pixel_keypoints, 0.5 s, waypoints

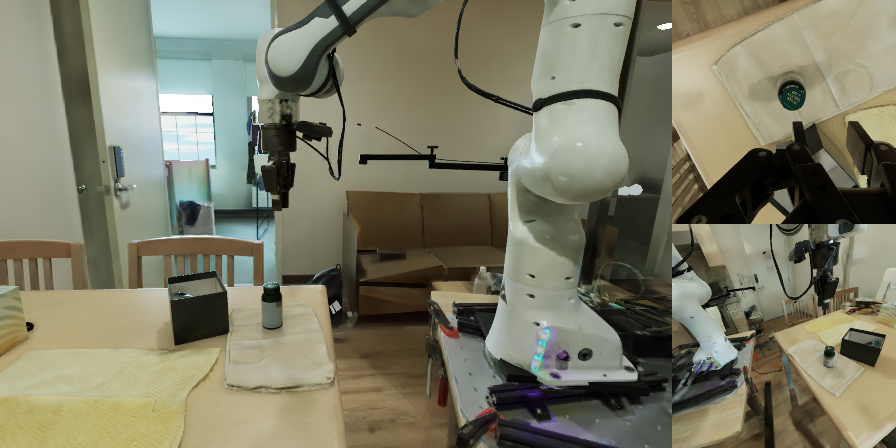R -123 -44 788, -1 98 22, -23 21 -95, 35. Camera 443, 1 -98 -22

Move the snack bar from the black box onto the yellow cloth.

R375469560381538564363548563
